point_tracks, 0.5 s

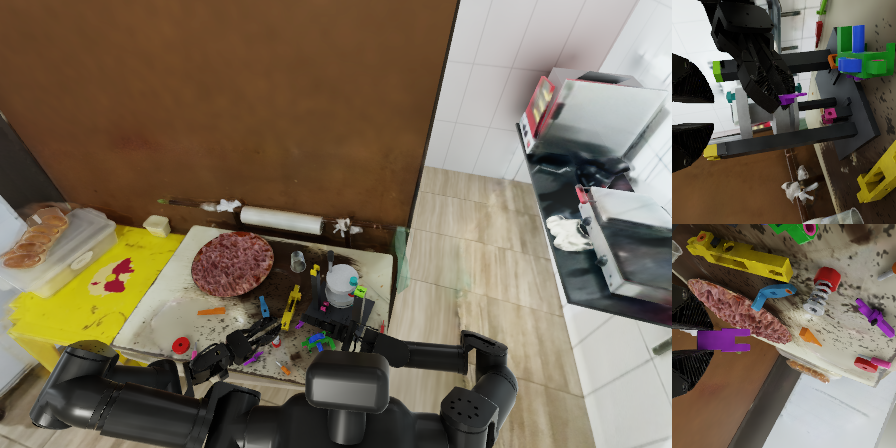R -106 329 1116, -85 -17 50, -40 -41 -82, 16. L -190 317 1007, 71 -31 63, -64 -65 40, 17. Camera 1207, 2 -68 -73
0: (334.7, 329.8, 1.056)
1: (308.0, 319.1, 1.130)
2: (303.1, 317.4, 1.101)
10: (241.4, 345.7, 0.932)
11: (272.3, 320.1, 1.015)
12: (278.9, 329.2, 1.000)

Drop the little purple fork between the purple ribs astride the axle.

0: (332.5, 333.4, 1.047)
1: (310.5, 320.6, 1.137)
2: (306.4, 320.9, 1.122)
10: (241.5, 345.6, 0.932)
11: (272.3, 320.1, 1.015)
12: (279.0, 329.3, 1.000)
